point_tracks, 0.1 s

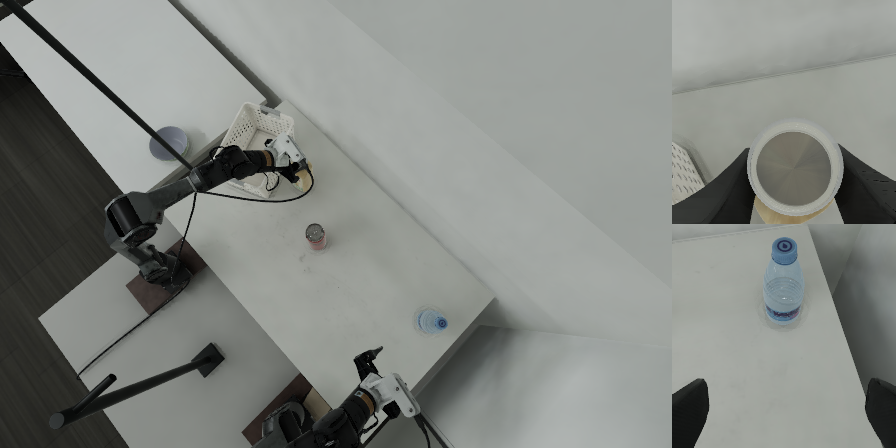R 124 343 780, 55 -15 82, 53 82 -20, 88. L -108 -186 956, 57 -19 80, 55 81 -21, 41. Camera 1079, 0 -25 -97
0: (363.9, 399.1, 0.681)
1: (375.7, 348.5, 0.791)
2: (401.5, 390.3, 0.769)
10: (268.1, 161.5, 0.861)
11: (304.2, 168.1, 0.950)
12: (293.2, 152.0, 0.963)

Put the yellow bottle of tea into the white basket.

0: (363.9, 399.1, 0.681)
1: (375.7, 348.6, 0.791)
2: (401.5, 390.4, 0.769)
10: (249.5, 141.4, 0.740)
11: (293.0, 137.7, 0.818)
12: (288.8, 131.7, 0.822)
